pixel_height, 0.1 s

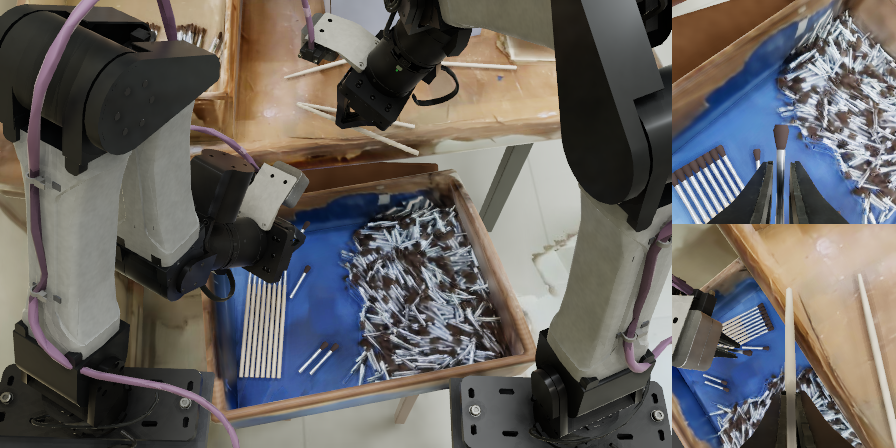R 11 634 450, -47 88 2, 42 20 89, 4. L -56 770 361, 55 74 40, 78 -27 -57, 8. Camera 906, 0 90 44, 100 0 0

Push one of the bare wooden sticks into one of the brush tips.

R352121296491512511496 L293213182501479475492
